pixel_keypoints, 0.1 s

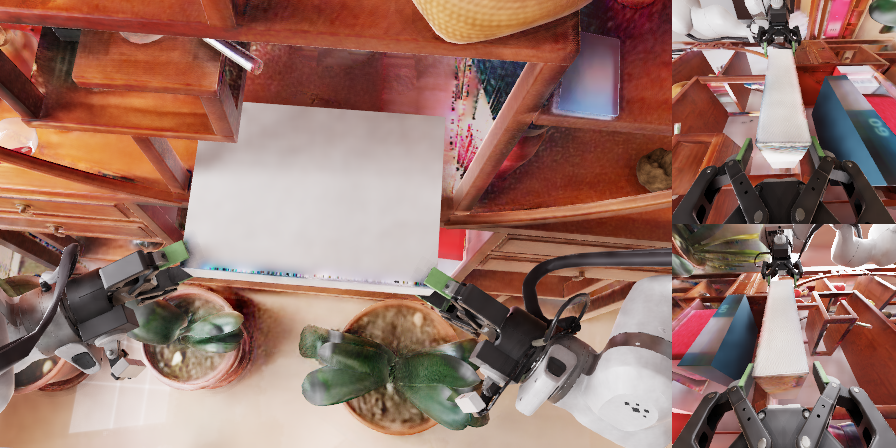R 113 74 862, -84 -52 16, -1 -27 -96, 91. L -186 43 872, 91 -40 10, 1 27 96, 90. Camera 1291, 0 -27 -96

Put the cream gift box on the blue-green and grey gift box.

R662620513580556513590528515 L283571510375529512358497509
